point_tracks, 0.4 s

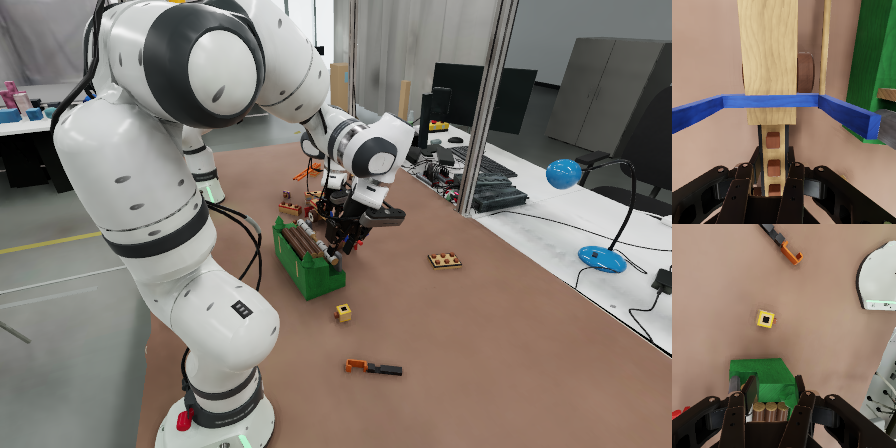R 9 67 861, -36 81 46, -75 3 -66, 50. L -14 -17 1247, -8 81 58, -85 24 -46, 32. Camera 716, 0 -85 -53
0: (357.7, 211.4, 0.806)
1: (349.2, 248.7, 0.884)
2: (328.9, 251.0, 0.838)
10: (334.7, 191.5, 1.178)
11: (326.1, 221.1, 1.235)
12: (338.0, 217.8, 1.259)

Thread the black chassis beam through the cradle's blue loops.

0: (357.8, 211.4, 0.806)
1: (349.2, 248.7, 0.884)
2: (329.0, 251.0, 0.839)
10: (334.7, 192.4, 1.180)
11: (329.6, 220.8, 1.244)
12: (334.2, 219.5, 1.254)
